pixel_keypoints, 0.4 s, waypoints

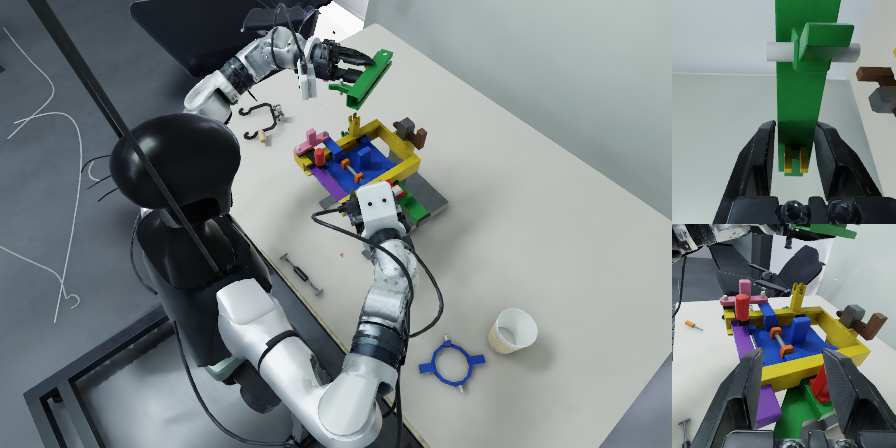R 51 -54 679, -18 -74 65, 97 -26 -3, 40. L 54 -260 711, 93 30 -19, 1 53 85, 26. Camera 824, 0 -52 -85

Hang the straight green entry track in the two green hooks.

R550536500512459500551443500 L468250492531279473531265504
